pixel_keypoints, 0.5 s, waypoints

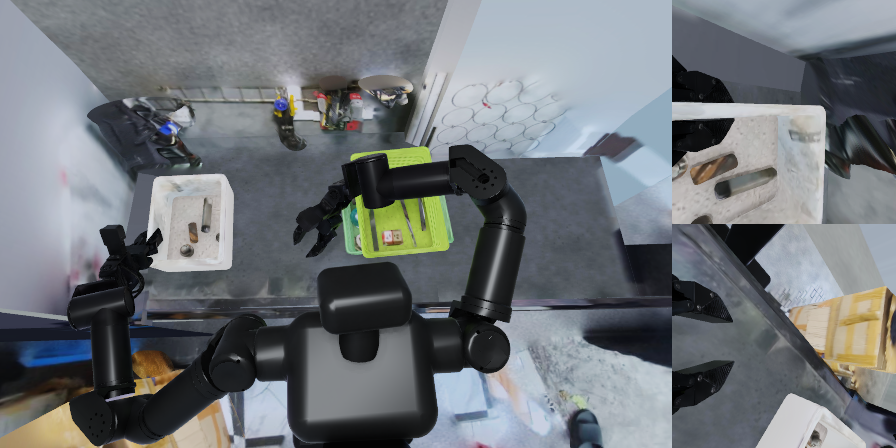R -94 69 1106, -47 62 63, -68 -70 19, 46. L -568 29 1183, 0 -48 88, 100 -5 -3, 15. Camera 1212, -1 -32 -95

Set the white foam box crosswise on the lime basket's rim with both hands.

R486497500477549499460521501 L349522513380502505374496509
